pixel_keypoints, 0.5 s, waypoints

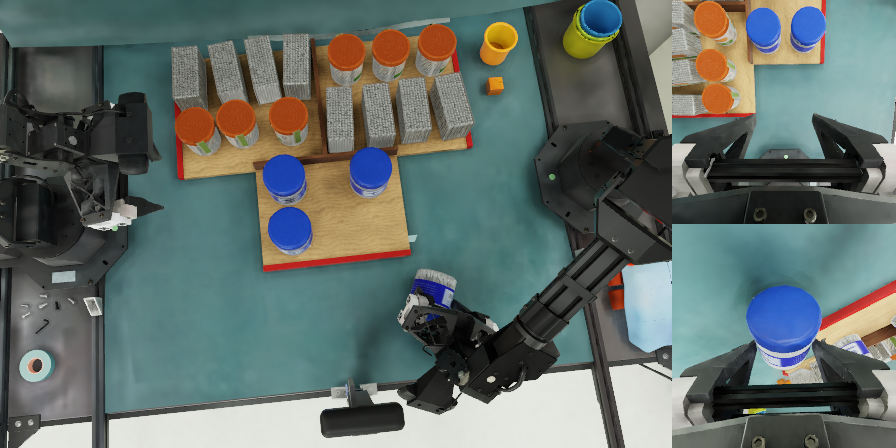R 166 123 865, -8 -38 92, -92 -34 -22, 63. L -251 -58 716, 40 16 90, 10 97 -22, 66. Camera 930, -1 -21 -98

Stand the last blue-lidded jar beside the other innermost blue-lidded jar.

R632627419624607433588596448 L243399500318483499316390501
